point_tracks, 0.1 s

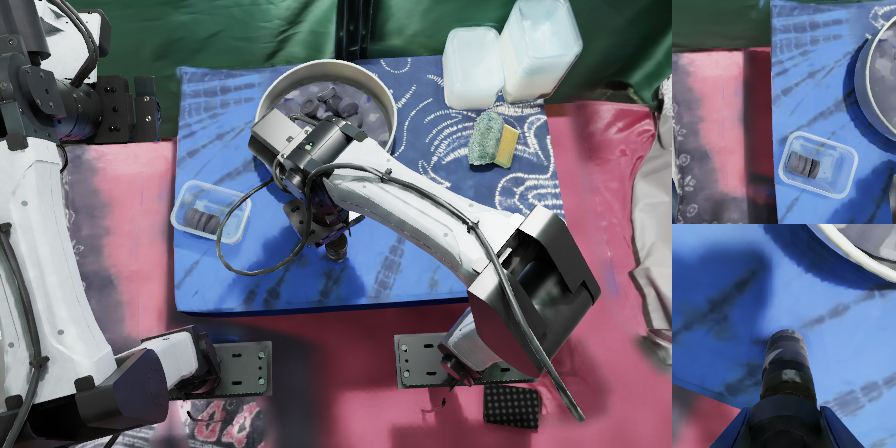R -10 3 796, 1 30 95, 84 -51 15, 30. L -259 -128 633, 0 -17 98, 100 -4 -1, 98. Camera 869, -1 -30 -95
0: (327.4, 197.6, 0.682)
1: (314.3, 235.1, 0.792)
2: (343.8, 217.2, 0.800)
10: (58.8, 110.0, 0.515)
11: (161.9, 111.0, 0.633)
12: (59.6, 114.9, 0.634)

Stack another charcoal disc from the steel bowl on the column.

0: (331.0, 206.9, 0.700)
1: (321.4, 243.3, 0.811)
2: (347.3, 227.3, 0.817)
10: (58.8, 110.1, 0.515)
11: (161.9, 111.0, 0.633)
12: (59.6, 114.9, 0.634)
